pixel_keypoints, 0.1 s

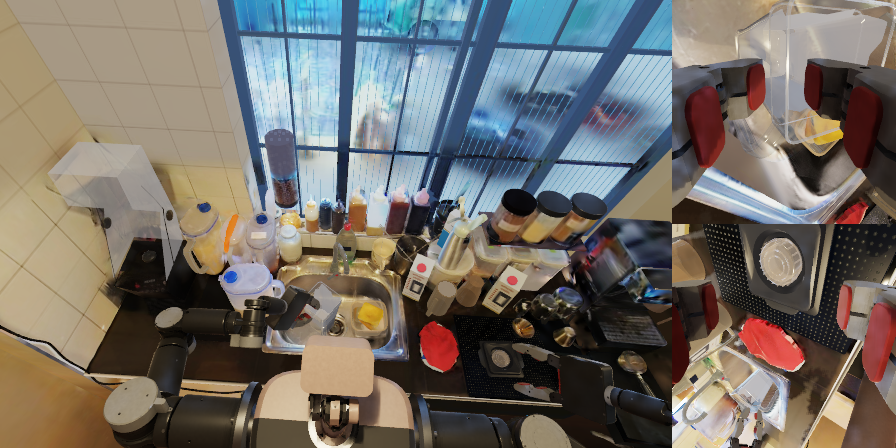R 600 467 1077, -36 12 92, -6 99 -15, 106. L -94 339 1272, 30 30 91, 58 -81 8, 39. Camera 1222, 2 -65 -76

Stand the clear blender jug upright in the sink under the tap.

R717729500681684499682740501 L464624490481616491470639491
